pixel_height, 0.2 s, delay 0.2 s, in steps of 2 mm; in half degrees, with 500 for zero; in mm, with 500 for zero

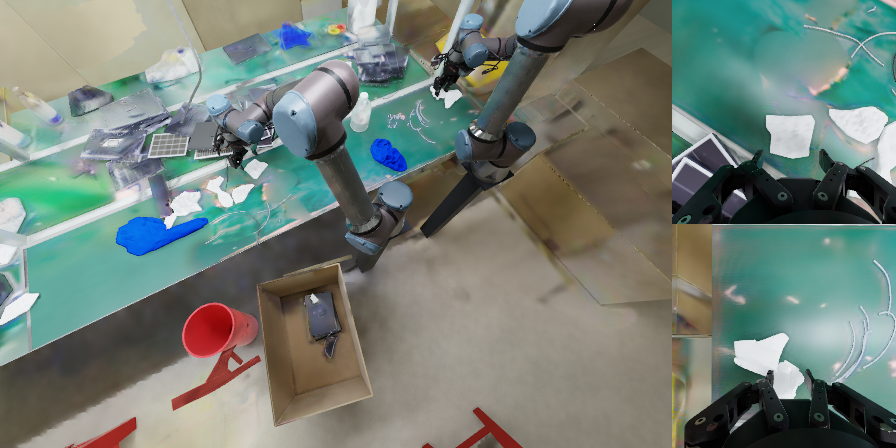R 522 902 1077, 0 100 0, -89 0 -46, 53. L -383 916 669, 0 100 0, -51 0 -86, 88. Camera 1728, 0 93 38, 100 0 0

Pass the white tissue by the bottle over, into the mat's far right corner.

R441092413500500500499 L251166390500500499499
